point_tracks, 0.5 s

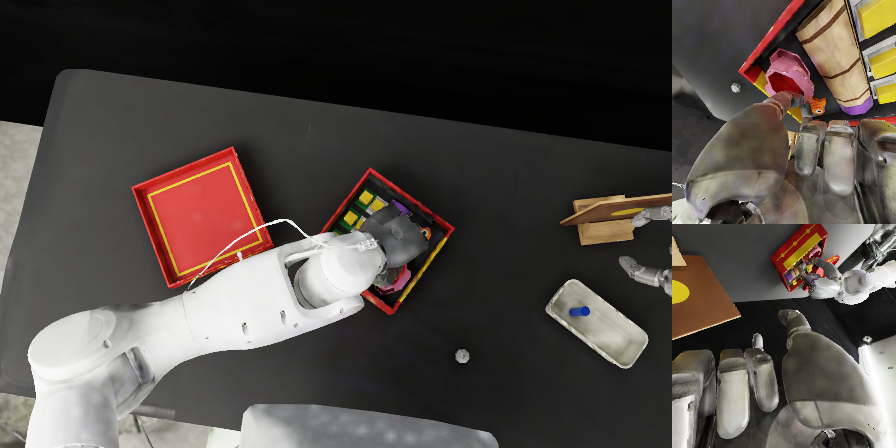R 407 27 800, -59 -10 80, -40 90 -18, 46, tips -53 -67 198, -50 -122 198, -26 -77 96, -8 -80 90, 10 -87 79. L 111 58 960, 12 25 96, 53 -84 15, 0, tips -40 91 186, -40 98 187, -25 79 99, -6 81 93, 14 87 84. Camera 1030, 0 -19 -98
0: (735.7, 257.1, 0.704)
1: (642.9, 222.4, 0.806)
2: (628.0, 266.1, 0.794)
3: (-0.053, -0.067, 0.198)
4: (-0.050, -0.122, 0.198)
5: (-0.026, -0.077, 0.096)
6: (-0.008, -0.080, 0.090)
7: (0.010, -0.087, 0.079)
10: (403.1, 243.3, 0.845)
11: (407.4, 254.4, 0.962)
12: (401.0, 265.0, 0.958)
13: (-0.040, 0.091, 0.186)
14: (-0.040, 0.098, 0.187)
15: (-0.025, 0.079, 0.099)
16: (-0.006, 0.081, 0.093)
17: (0.014, 0.087, 0.084)

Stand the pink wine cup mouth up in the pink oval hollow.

0: (735.6, 257.1, 0.704)
1: (643.2, 221.6, 0.806)
2: (627.8, 266.8, 0.794)
10: (401.8, 246.7, 0.861)
11: (408.5, 253.9, 0.978)
12: (398.2, 271.3, 0.973)
13: (-0.043, 0.085, 0.190)
14: (-0.042, 0.102, 0.189)
